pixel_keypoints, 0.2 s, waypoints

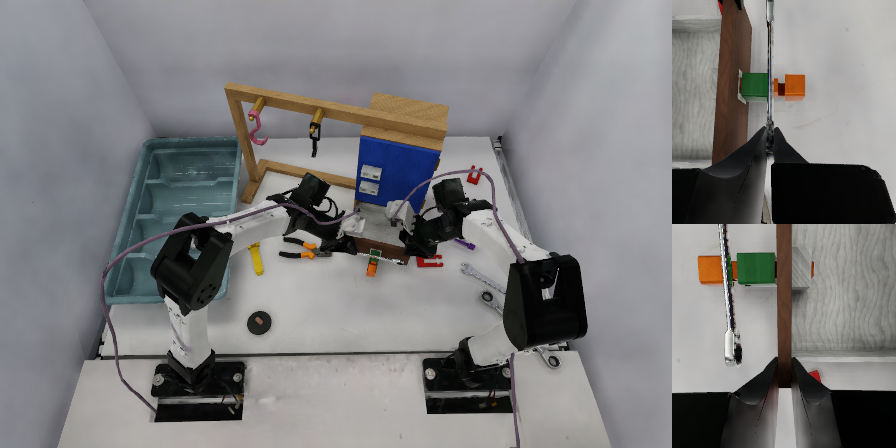R 178 67 965, -62 28 74, 25 -82 52, 10. L 45 64 951, 84 43 34, -24 85 -48, 7. Camera 942, 1 -53 -85

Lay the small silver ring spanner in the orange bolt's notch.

R609522501569545503571534497 L476511506516549505517540502
